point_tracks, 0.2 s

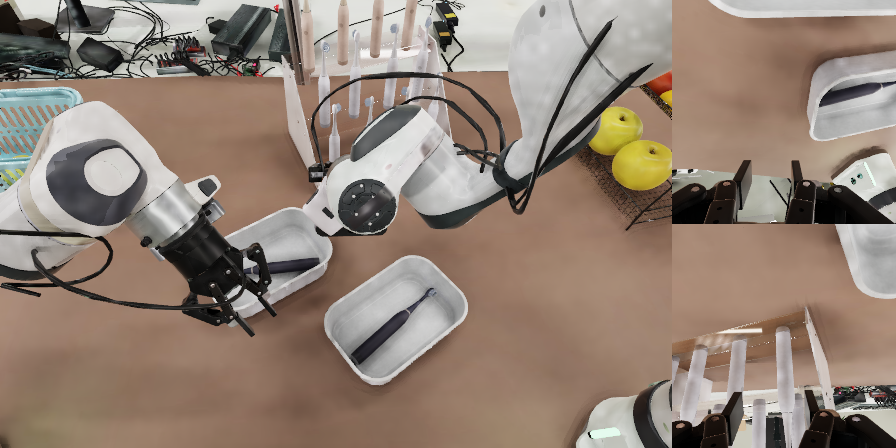R 16 -114 852, -6 -27 96, -100 3 -5, 54. L -114 137 633, 55 75 37, 77 -62 14, 39. Camera 769, 0 -59 -80
0: (349.4, 176.1, 0.737)
1: (362.5, 165.7, 0.854)
2: (325.2, 166.7, 0.850)
10: (204.4, 258.3, 0.589)
11: (274.1, 304.5, 0.637)
12: (242.1, 330.9, 0.629)

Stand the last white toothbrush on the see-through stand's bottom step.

0: (353.5, 175.9, 0.729)
1: (367.9, 165.1, 0.845)
2: (330.1, 165.8, 0.843)
10: (204.5, 258.3, 0.590)
11: (274.2, 304.5, 0.638)
12: (242.1, 331.0, 0.629)
